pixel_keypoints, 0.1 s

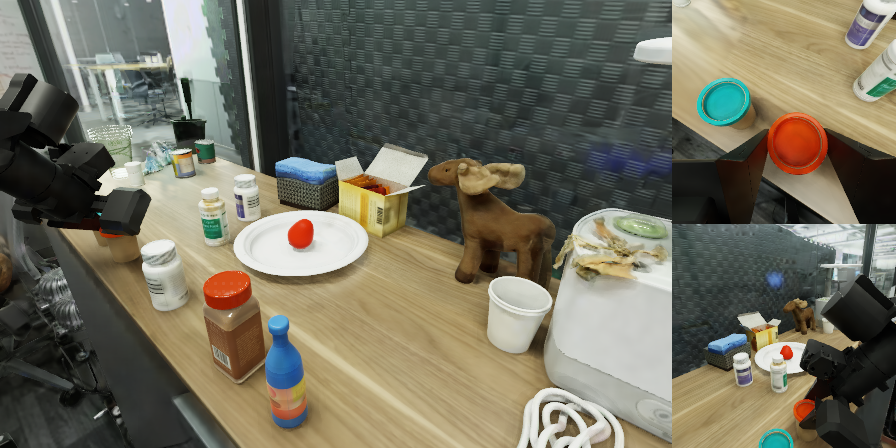R -338 6 562, 15 41 90, 97 10 -21, 46. Camera 308, -1 -90 -45

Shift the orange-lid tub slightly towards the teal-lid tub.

R218452503261504506307512498
